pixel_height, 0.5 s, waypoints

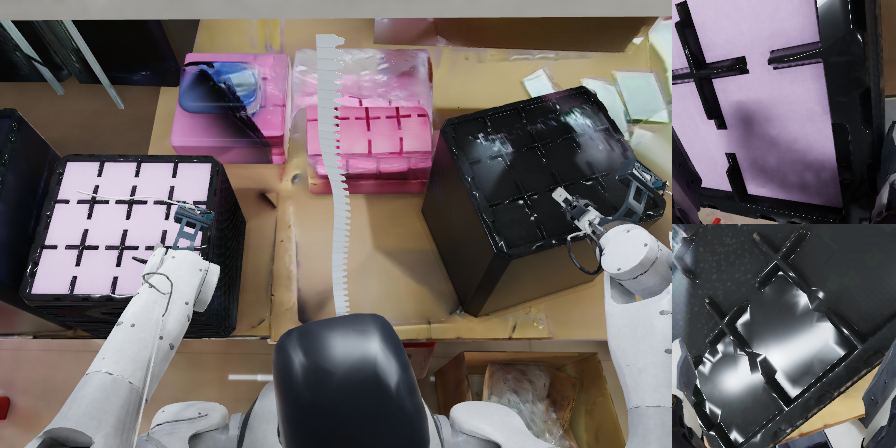R 445 829 410, 5 67 74, 81 40 -42, 109. L -316 923 334, -29 86 41, 90 39 -18, 113. Camera 1216, -1 91 42, 100 1 0

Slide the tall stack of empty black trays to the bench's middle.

R605198384504482497499 L177261299503498502495
